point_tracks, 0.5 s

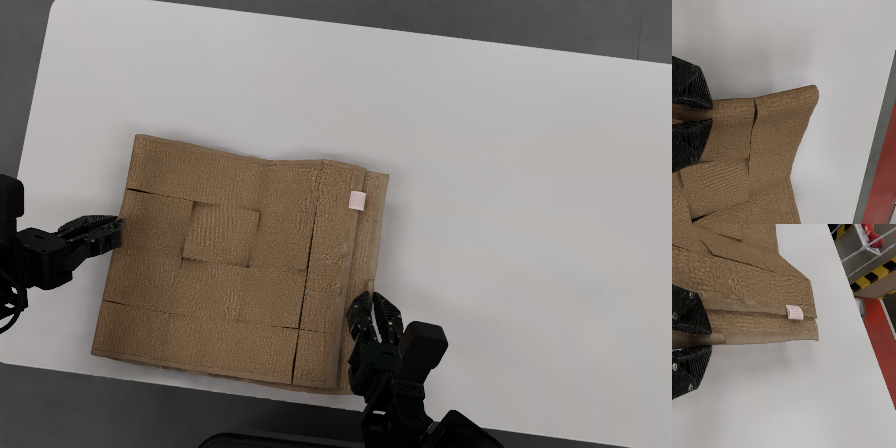R 50 108 1249, -9 -61 79, 93 23 29, 10. L -320 1 1267, 52 -32 79, 85 27 -45, 10. Camera 1312, 0 -19 -98
0: (382.1, 361.1, 1.155)
1: (361.0, 297.4, 1.245)
2: (380.4, 301.6, 1.254)
10: (51.4, 253.3, 1.172)
11: (123.4, 227.3, 1.260)
12: (108.4, 221.8, 1.274)

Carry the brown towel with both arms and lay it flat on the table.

0: (386.7, 363.4, 1.184)
1: (369.0, 302.0, 1.275)
2: (381.5, 304.7, 1.281)
10: (51.5, 256.9, 1.202)
11: (119.2, 230.5, 1.292)
12: (109.3, 227.0, 1.301)
